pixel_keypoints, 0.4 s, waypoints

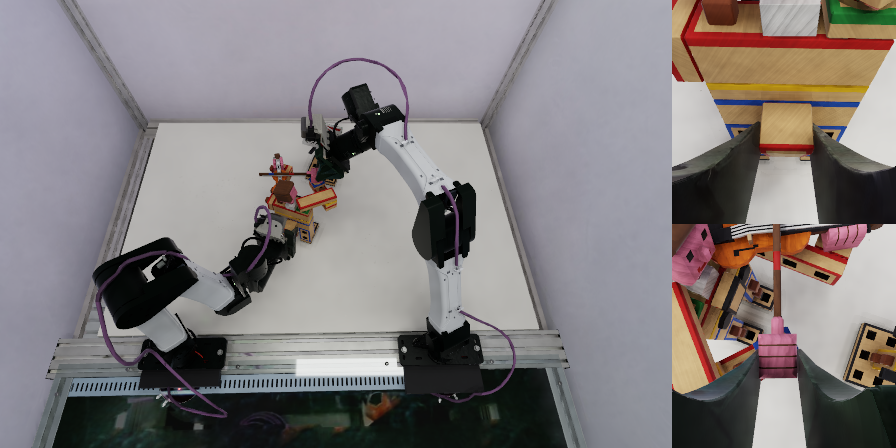R -44 -128 902, -82 32 48, -4 -87 50, 24. L -120 9 939, 33 -77 54, 94 31 -15, 31. Camera 928, 2 -48 -88

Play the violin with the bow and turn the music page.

R530392491488430498489412493 L434563500457507502450504498
